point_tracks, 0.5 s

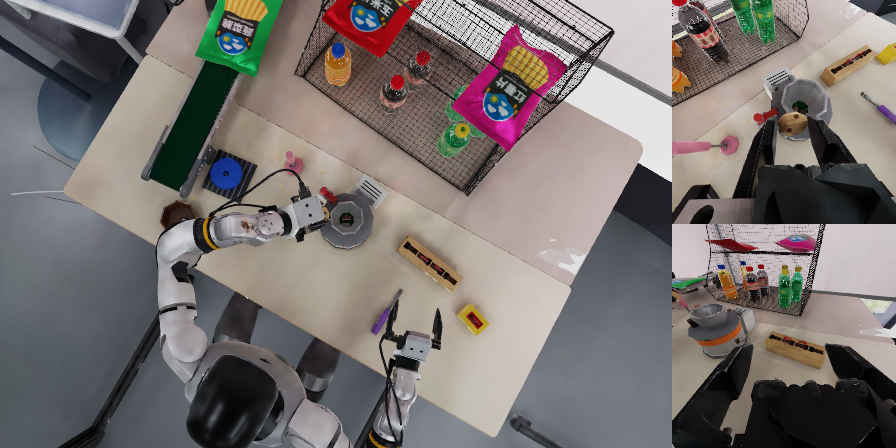R 172 178 1103, 23 -89 39, 97 24 -2, 81. L -28 -24 1119, 70 -20 69, 34 94 -7, 32. Camera 1268, 0 -9 -100
0: (407.5, 365.0, 1.055)
1: (394.3, 302.6, 1.104)
2: (440.6, 314.2, 1.102)
10: (279.7, 223.9, 1.037)
11: (326.9, 224.3, 1.118)
12: (318.6, 201.5, 1.121)

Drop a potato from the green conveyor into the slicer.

0: (407.3, 365.3, 1.056)
1: (394.1, 302.9, 1.104)
2: (440.9, 314.8, 1.102)
10: (319.8, 217.2, 1.041)
11: (347.2, 222.0, 1.147)
12: (345.5, 213.1, 1.149)
